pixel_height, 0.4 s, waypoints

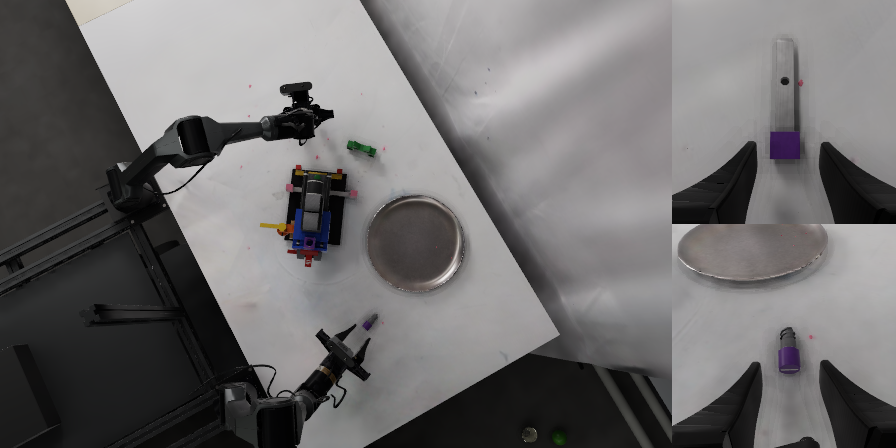R 60 1401 -59, 59 49 64, 74 0 -67, 42. L -90 1405 537, -5 89 46, 99 1 10, 46. Camera 1442, 0 99 16, 100 0 0

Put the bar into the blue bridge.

R359336042500500500499 L302113016500500500501
